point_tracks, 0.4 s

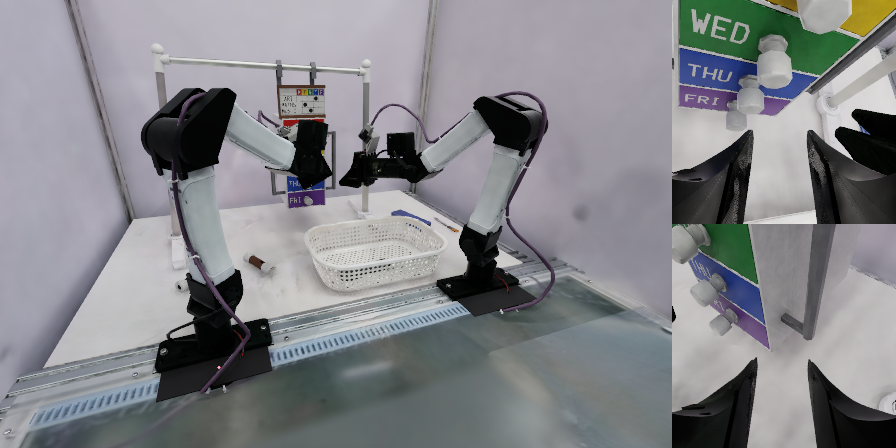R 32 -139 971, -84 -11 53, 53 -32 79, 37. L -63 -136 905, -12 -18 98, 87 -49 2, 39. Camera 456, 0 -91 -40
0: (382.0, 180.4, 0.908)
1: (341.7, 181.1, 0.949)
2: (350.9, 177.3, 0.994)
10: (316.4, 178.4, 0.788)
11: (322.9, 172.0, 0.906)
12: (305.1, 181.9, 0.905)

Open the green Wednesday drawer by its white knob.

0: (380.2, 170.5, 0.928)
1: (339.6, 169.0, 0.956)
2: (347.6, 164.9, 1.002)
10: (315.8, 173.5, 0.788)
11: (318.3, 164.5, 0.904)
12: (301.2, 176.1, 0.901)
